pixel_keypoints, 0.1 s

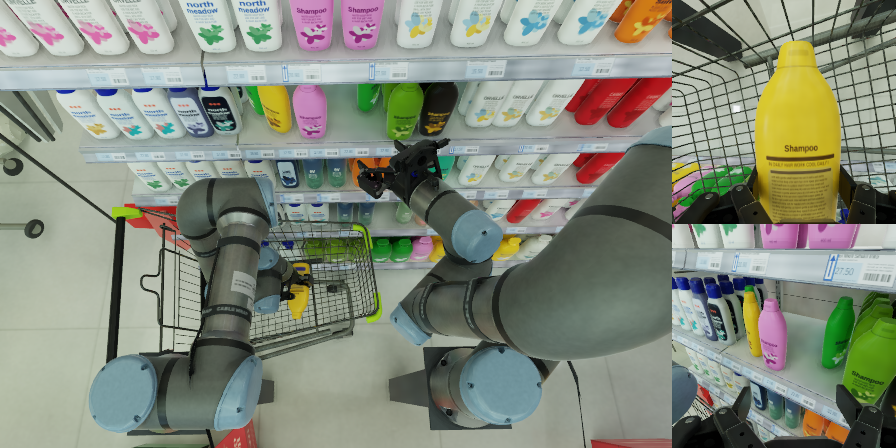R 85 -147 880, -46 -56 69, 86 -48 18, 88. L -134 225 1555, 27 40 88, -96 4 27, 76. Camera 948, -1 -37 -93

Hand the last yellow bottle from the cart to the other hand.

R574437500518413499563376500 L451563482461589471475583475
